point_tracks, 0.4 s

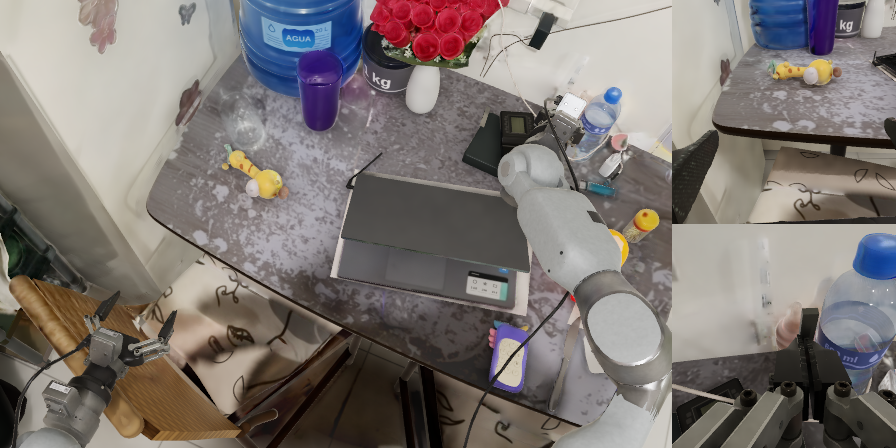R 473 -228 1248, 51 -45 73, 81 52 -25, 5. L -321 130 1070, 30 -69 66, 95 29 -12, 100. Camera 1177, 2 -45 -89
0: (556.8, 130.4, 1.161)
1: (566.4, 107.0, 1.252)
2: (577.9, 113.1, 1.245)
10: (111.4, 358.3, 0.991)
11: (180.9, 310.8, 1.063)
12: (117.0, 289.3, 1.077)

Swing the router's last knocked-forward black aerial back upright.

0: (548.5, 134.9, 1.142)
1: (558.3, 111.1, 1.233)
2: (569.5, 117.0, 1.227)
10: (111.6, 358.3, 0.991)
11: (181.0, 310.8, 1.063)
12: (117.0, 289.3, 1.077)
